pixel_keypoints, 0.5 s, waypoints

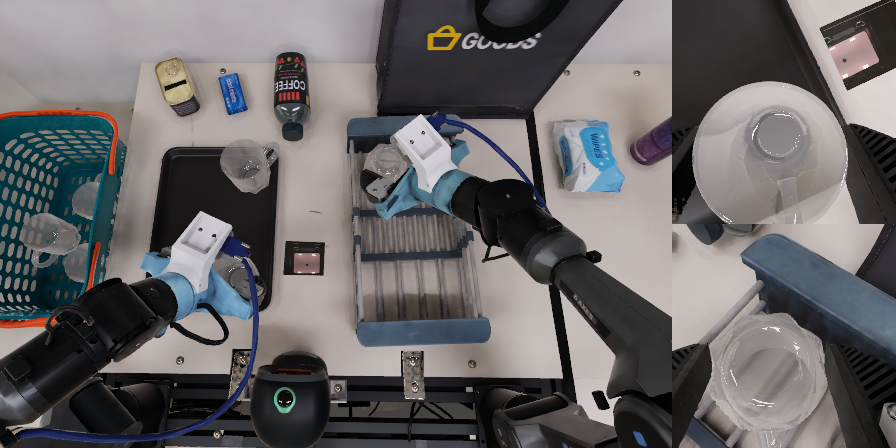R 85 -101 652, -45 -37 81, 78 -61 15, 67. L -166 74 615, 18 -8 98, 90 42 -13, 75. Camera 832, -1 -28 -96

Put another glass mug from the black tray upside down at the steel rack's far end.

R596440505526439501571384507 L334590395400573419369548412
